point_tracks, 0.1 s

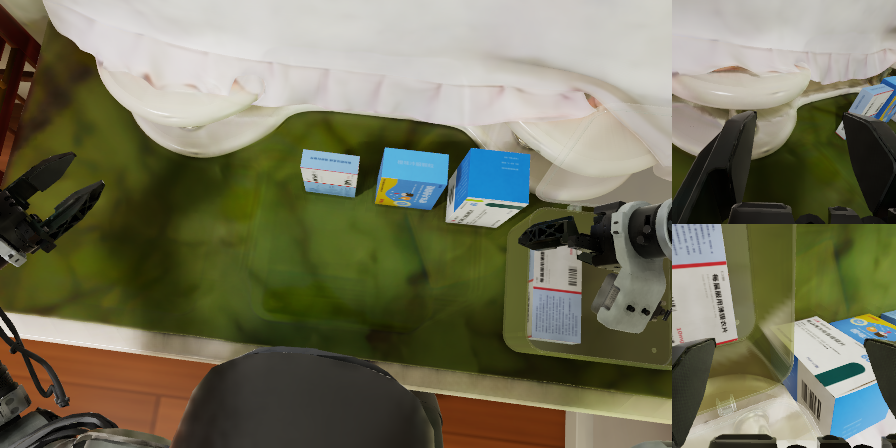R 245 26 587, -41 16 90, -90 -24 -36, 81. L -270 -52 562, 70 -67 26, 71 60 -37, 50. Camera 702, 0 -23 -97
0: (660.9, 230.9, 0.479)
1: (590.3, 257.0, 0.605)
2: (521.9, 236.6, 0.569)
10: (-18.2, 252.0, 0.531)
11: (98.8, 194.2, 0.550)
12: (63.6, 156.9, 0.575)

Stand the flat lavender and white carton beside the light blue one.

0: (663.0, 223.9, 0.498)
1: (640.4, 272.2, 0.609)
2: (553.2, 258.8, 0.608)
10: (-18.1, 252.1, 0.531)
11: (98.9, 194.4, 0.550)
12: (63.7, 156.9, 0.575)
